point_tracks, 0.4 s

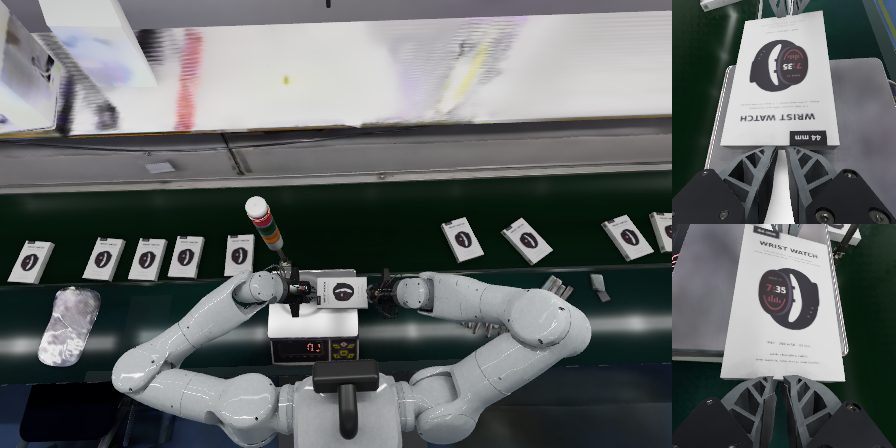R 109 226 1124, -53 17 83, 0 -98 21, 7. L -70 226 1127, 60 23 77, 3 95 -30, 6. Camera 1267, -2 -41 -91
0: (394.7, 293.7, 1.025)
1: (369.8, 298.3, 1.122)
2: (369.7, 289.8, 1.127)
10: (288.4, 291.1, 1.034)
11: (314.5, 298.1, 1.123)
12: (314.4, 289.9, 1.131)

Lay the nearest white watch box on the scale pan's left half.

0: (386.3, 299.7, 1.016)
1: (361.1, 304.4, 1.111)
2: (360.9, 295.8, 1.117)
10: (282.4, 296.8, 1.027)
11: (310.0, 304.0, 1.112)
12: (310.1, 295.7, 1.121)
